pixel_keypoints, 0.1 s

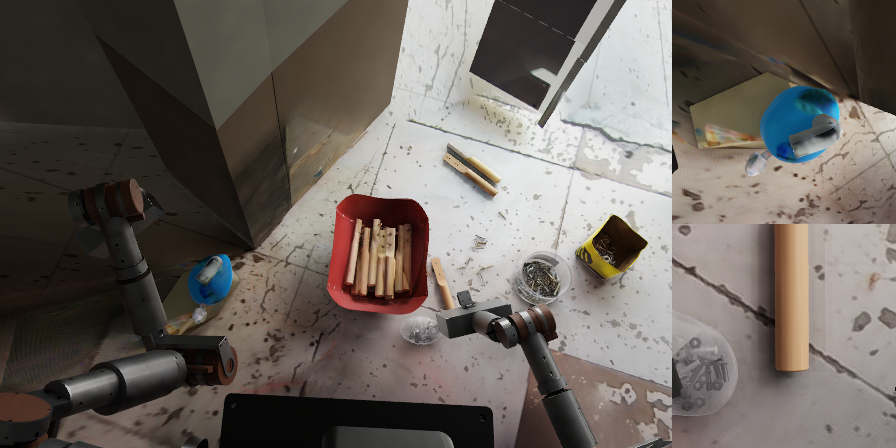R 288 204 1413, -10 0 99, 97 -21 10, 72. L -397 14 1218, -1 14 99, 79 -61 9, 72. Camera 1477, 1 -37 -93

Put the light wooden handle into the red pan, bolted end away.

R638640506606634506639623505 L284498500
